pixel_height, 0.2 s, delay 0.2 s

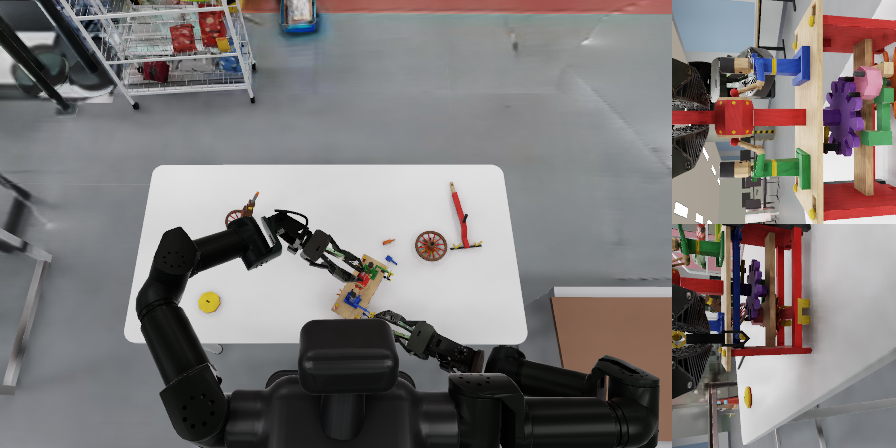R 98 1209 210, -77 44 46, -51 0 -86, 8. L 52 1138 311, 83 25 -49, 51 -1 86, 12. Camera 1346, -1 93 37, 100 1 0

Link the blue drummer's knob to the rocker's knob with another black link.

R374317138500500500492 L360276207500500500488
